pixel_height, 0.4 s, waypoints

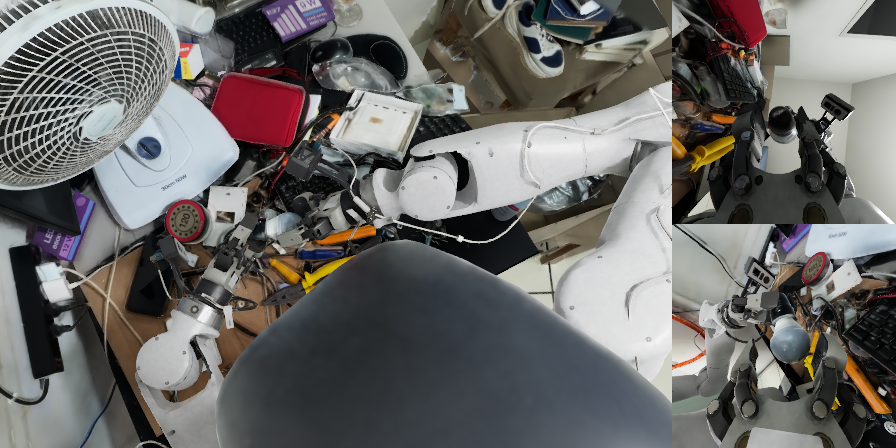R -76 797 187, -86 49 -15, 25 66 70, 79. L -141 810 191, 43 12 90, 0 -99 13, 38. Camera 1009, 0 97 23, 100 0 0

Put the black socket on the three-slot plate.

R285229200480519543501 L251226199500500500471
